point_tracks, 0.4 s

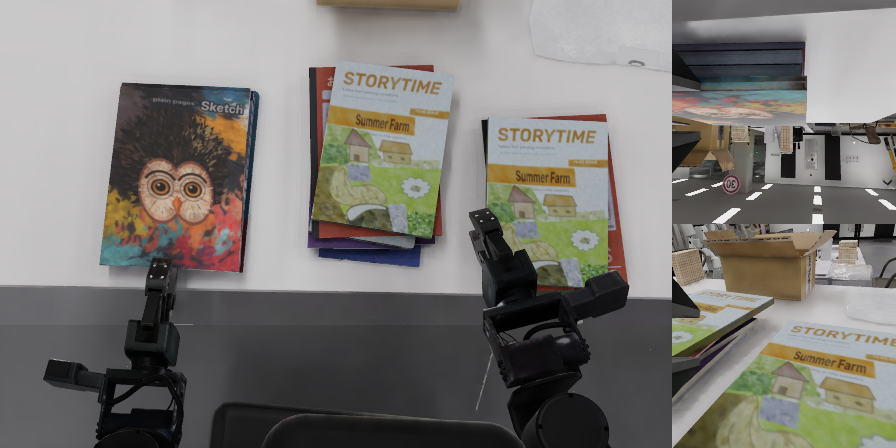R 192 6 1076, -22 -71 67, 12 66 74, 31. L -232 66 1104, 7 -92 38, 1 -38 -93, 31. Camera 1152, 0 -22 -98
0: (515.3, 298.8, 0.996)
1: (482.1, 215.6, 1.057)
2: (481.7, 240.7, 1.095)
10: (150.5, 360.2, 1.059)
11: (160.4, 266.3, 1.080)
12: (167.5, 278.5, 1.128)

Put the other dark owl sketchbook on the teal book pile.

0: (515.4, 298.8, 0.996)
1: (482.1, 215.4, 1.057)
2: (481.8, 240.8, 1.095)
10: (151.7, 350.8, 1.062)
11: (161.4, 257.3, 1.084)
12: (168.5, 270.1, 1.132)
